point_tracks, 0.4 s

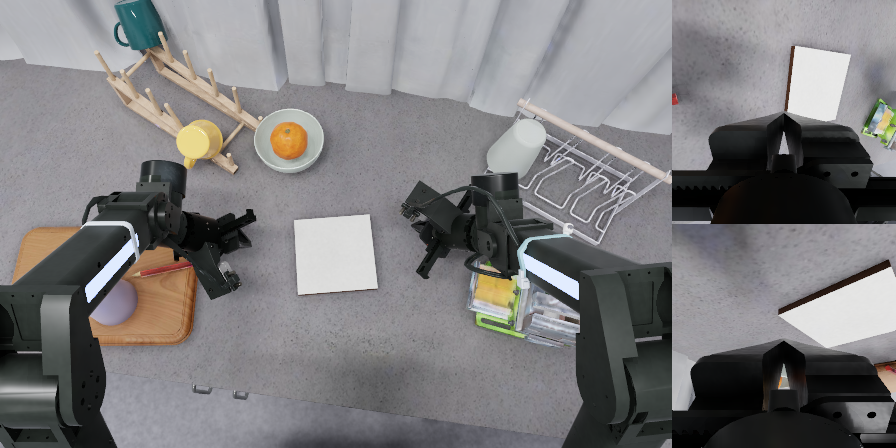R 140 7 834, -51 -6 86, -56 78 -28, 0. L -153 31 823, 54 17 83, 81 -35 -46, 0. Camera 886, -1 -36 -93
0: (469.5, 233.2, 0.731)
1: (420.5, 223.4, 0.837)
2: (414.6, 232.5, 0.832)
10: (190.2, 231.1, 0.724)
11: (250.2, 240.4, 0.818)
12: (241.6, 244.3, 0.827)

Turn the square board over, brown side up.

0: (467.9, 233.2, 0.729)
1: (415.8, 223.8, 0.831)
2: (410.1, 233.0, 0.825)
10: (189.1, 231.9, 0.722)
11: (248.5, 242.1, 0.817)
12: (239.8, 246.0, 0.826)
